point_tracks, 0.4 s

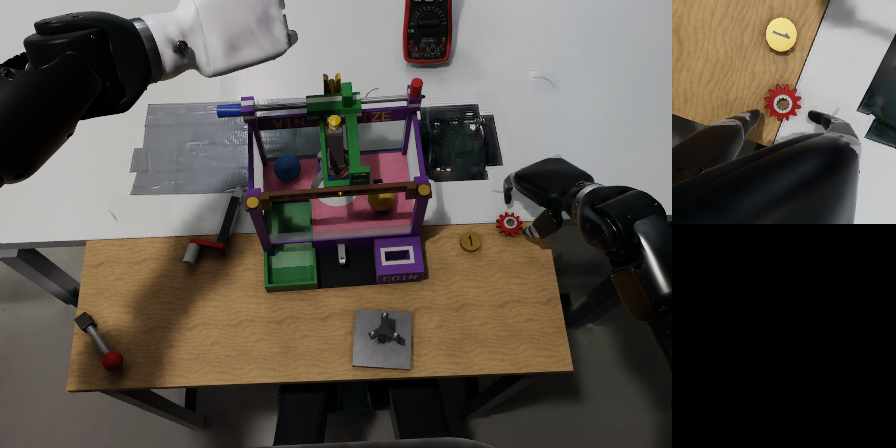R 266 -12 915, -14 46 88, -39 -84 38, 46, tips -6 80 170, -6 147 178, -16 97 119, -34 98 119, -51 98 109. L -81 -199 667, 3 -34 94, 97 -20 -11, 23, tips -14 94 169, -15 144 176, 1 103 122, 22 107 121, 38 110 118. Camera 872, -3 -40 -92
0: (553.6, 172.1, 0.810)
1: (528.6, 234.6, 0.903)
2: (506.4, 197.3, 0.928)
3: (-0.006, 0.080, 0.170)
4: (-0.006, 0.147, 0.178)
5: (-0.016, 0.097, 0.119)
6: (-0.034, 0.098, 0.119)
7: (-0.051, 0.098, 0.109)
10: (239.8, 45.6, 0.554)
11: (279.5, 33.4, 0.665)
12: (240.4, 42.6, 0.670)
13: (-0.014, 0.094, 0.169)
14: (-0.015, 0.144, 0.176)
15: (0.001, 0.103, 0.122)
16: (0.022, 0.107, 0.121)
17: (0.038, 0.110, 0.118)

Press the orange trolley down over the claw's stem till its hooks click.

0: (552.5, 173.8, 0.813)
1: (529.0, 237.9, 0.904)
2: (504.8, 197.2, 0.932)
3: (-0.006, 0.081, 0.170)
4: (-0.006, 0.146, 0.178)
10: (317.3, 93.7, 0.568)
11: (345.1, 86.8, 0.681)
12: (327.2, 89.0, 0.684)
15: (0.001, 0.103, 0.121)
